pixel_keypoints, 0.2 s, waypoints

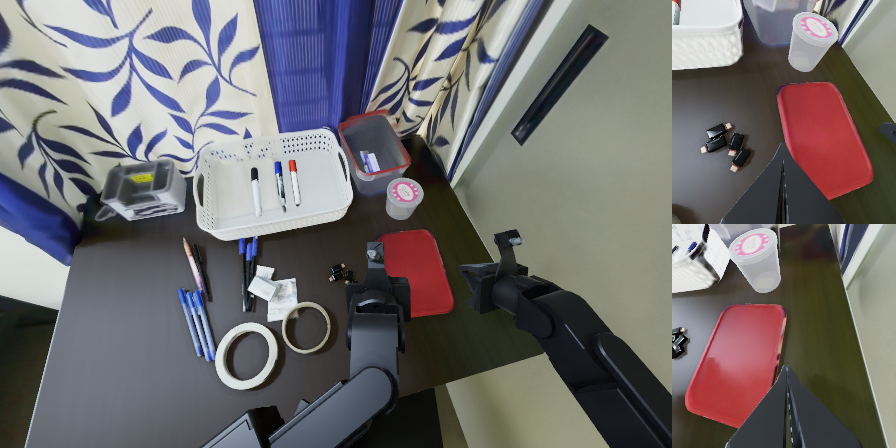R 254 92 538, -32 -21 92, 94 -16 29, 1. L 84 105 523, 18 -26 95, 98 -3 -20, 0. Base. Camera 553, 0 -50 -86

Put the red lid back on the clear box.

R683607518622569513632565516 L541631520550579515539579515 B500500500
